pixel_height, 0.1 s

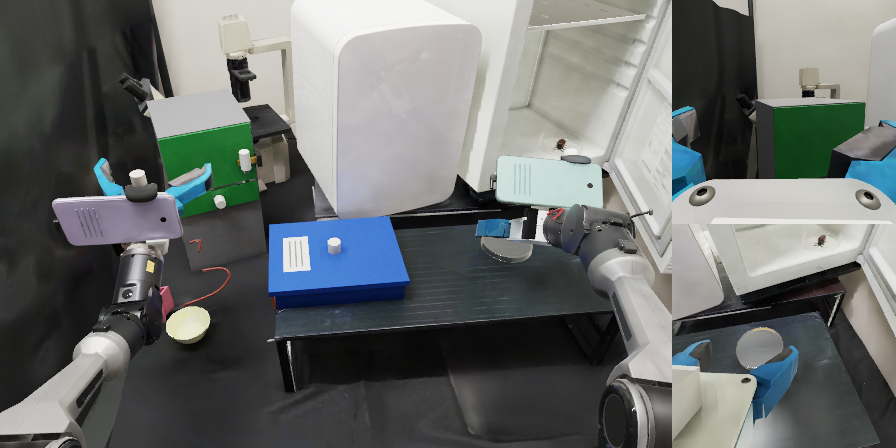R 320 539 669, 11 59 80, 99 0 -13, 111. L -307 412 714, -7 -28 96, 100 2 8, 135. Camera 744, 0 61 79, 100 1 0

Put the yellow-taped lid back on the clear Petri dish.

R512238181500500500501 L158162332
